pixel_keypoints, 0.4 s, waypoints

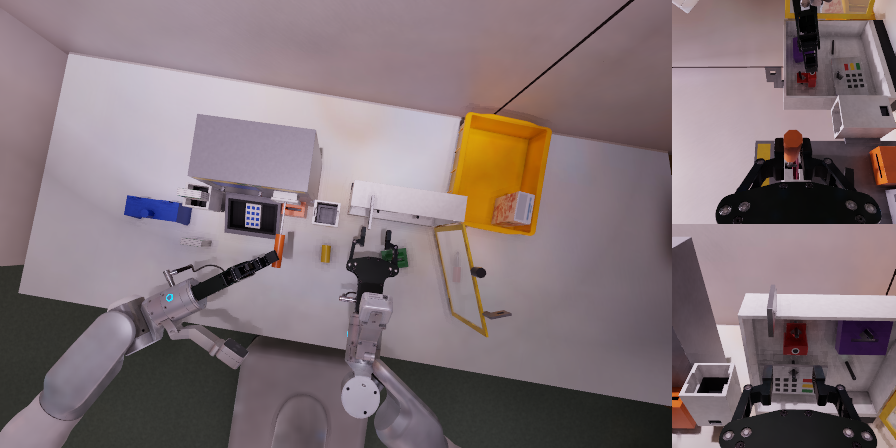R 70 25 639, 13 -96 25, 99 13 -2, 37. L -109 57 605, 90 -43 1, 1 5 100, 15. Camera 812, 0 -5 -100

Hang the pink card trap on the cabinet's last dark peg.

R530663497502562491537554493 L373588500438542488436542512
